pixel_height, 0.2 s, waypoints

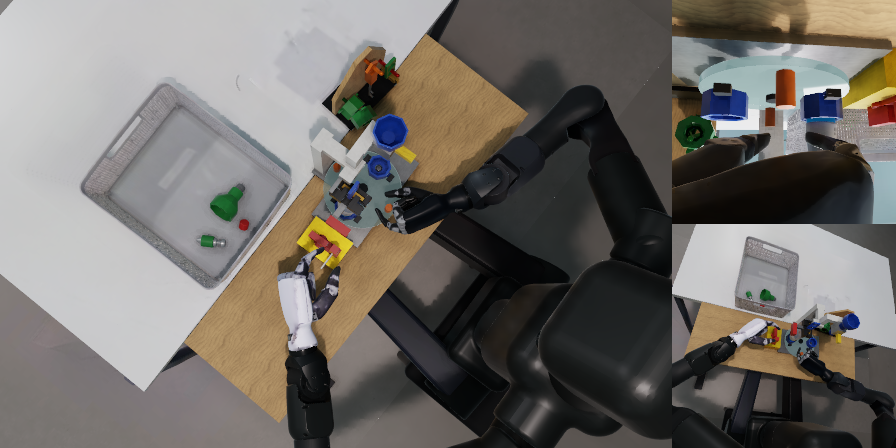R 98 1263 177, -72 57 40, -49 -1 -87, 30, tips -31 96 160, -34 144 176, -32 94 110, -52 98 108, -68 101 103. L -13 1191 53, 69 26 68, -59 -36 73, 39, tips -6 107 160, -6 169 167, 9 105 109, 27 109 111, 48 115 108. Camera 1351, 0 99 10, 100 0 0

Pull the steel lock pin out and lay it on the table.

R384202088500501499505t500501500i500499500 L327266154501504518499l500500500
